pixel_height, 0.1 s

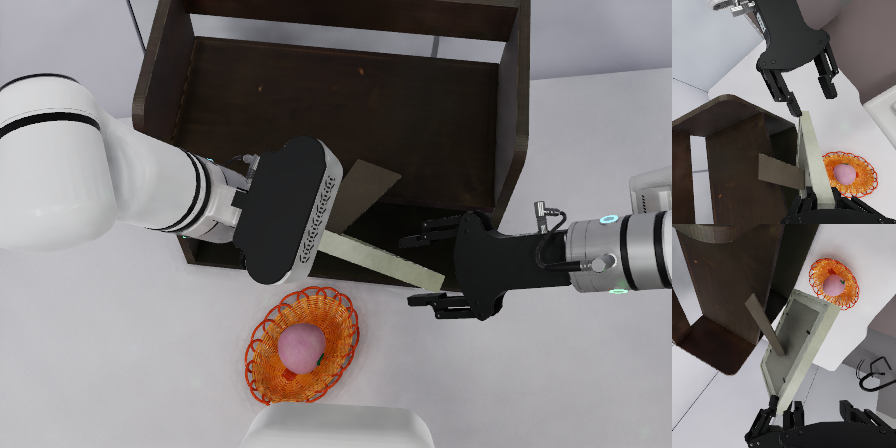R 76 675 280, -83 54 14, 15 45 -88, 45. L -30 684 321, 39 88 26, -38 41 -83, 20. Camera 1094, 0 90 43, 100 0 0

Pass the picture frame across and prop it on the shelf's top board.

R419265416489513495499 L321234418494490511480
